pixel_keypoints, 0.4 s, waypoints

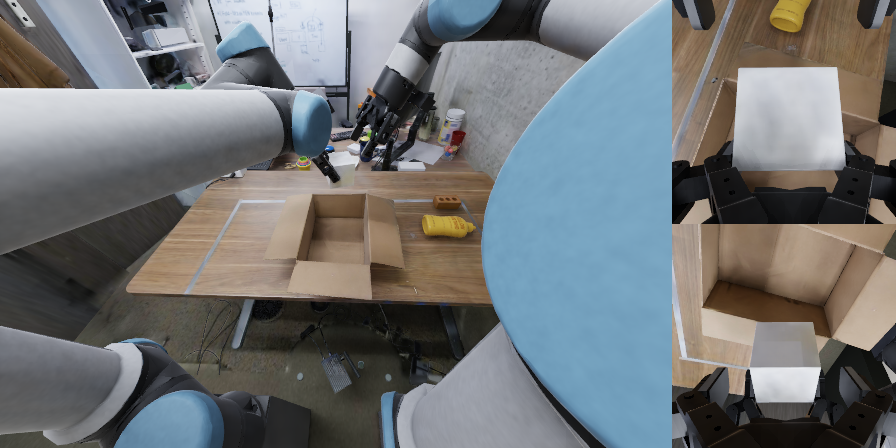R 57 -192 499, -47 69 55, 23 70 -68, 85. L -11 -141 528, 50 51 70, 23 70 -68, 62. Camera 615, -2 -69 -72

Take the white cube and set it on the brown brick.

R538350578507400566518432565 L467362500497425527494414475
